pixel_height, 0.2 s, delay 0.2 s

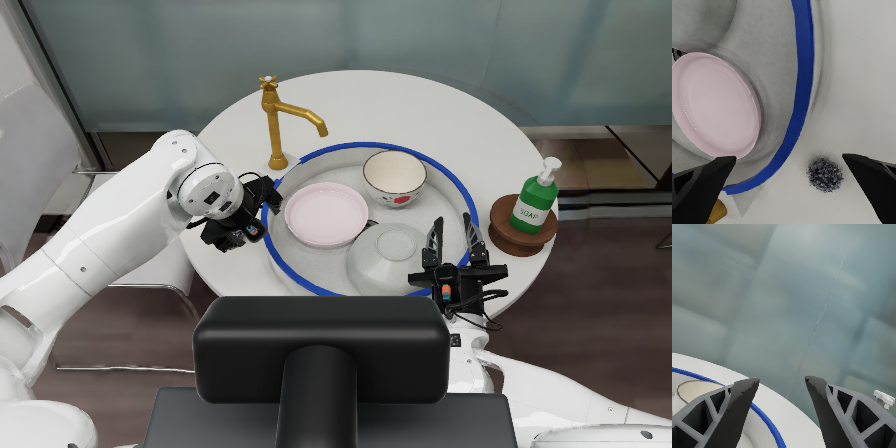R 193 604 512, 6 -22 97, 91 -39 -14, 32. L -141 683 577, 20 90 38, -73 40 -56, 72. Camera 818, 0 76 65, 100 0 0

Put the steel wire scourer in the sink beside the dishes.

R455227214500500500501 L241223107493504516501
